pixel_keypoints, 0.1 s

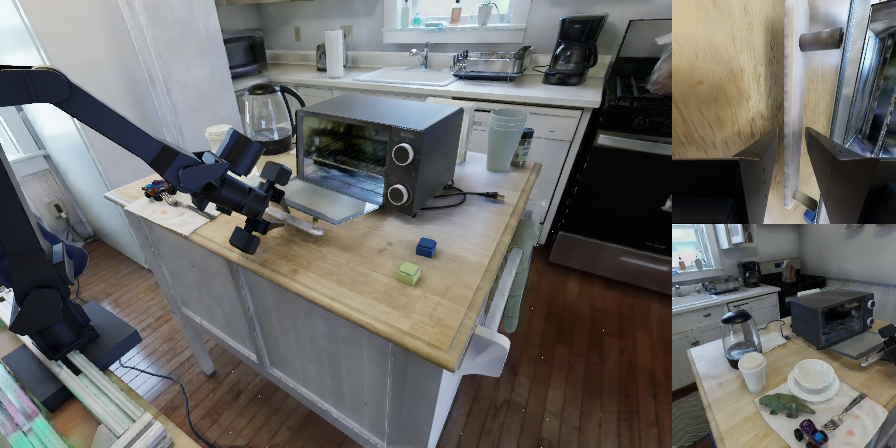R -116 -15 715, 49 27 83, 41 -91 5, 25. Camera 413, -5 -83 -55

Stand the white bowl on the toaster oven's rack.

R395455465433496470441472470
